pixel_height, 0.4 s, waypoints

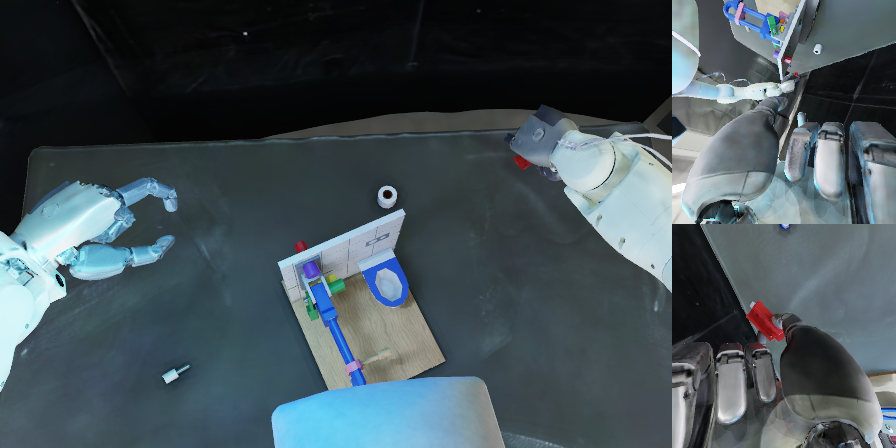R 347 952 465, 29 92 28, 53 9 -84, 22, tips -40 -81 196, -39 -111 197, -20 -77 98, -1 -80 91, 17 -86 81. L -209 703 248, 72 69 14, 3 -22 97, 30, tips -47 79 196, -45 116 196, -20 75 101, 1 78 94, 18 84 83. Camera 1037, 0 94 33, 100 0 0

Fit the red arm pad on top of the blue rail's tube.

R463152156492502555478t500500500i500500500m500500500r500500500 L168224334500500500502t500501500i500499500r500500500
